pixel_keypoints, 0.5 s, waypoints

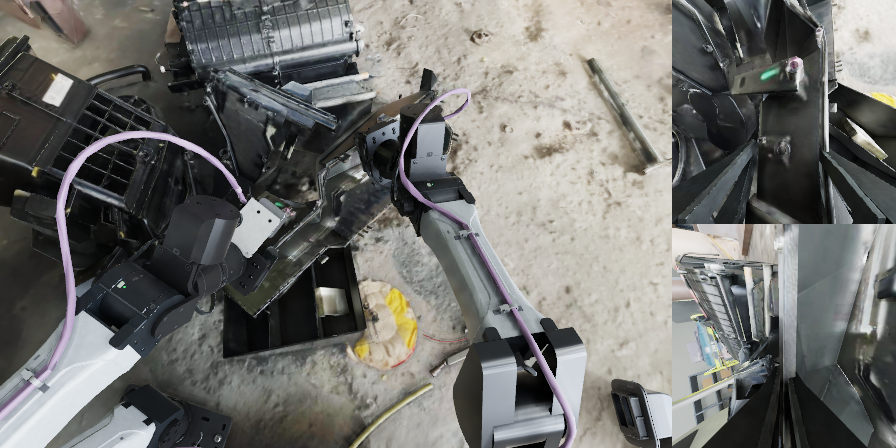R 45 -157 671, -46 -49 74, 22 74 63, 6. L -126 30 591, 29 -21 94, 79 61 -11, 52. Camera 743, 1 -39 -92

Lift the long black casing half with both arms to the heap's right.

R587394367540349389541365385 L378564330435537370419518364
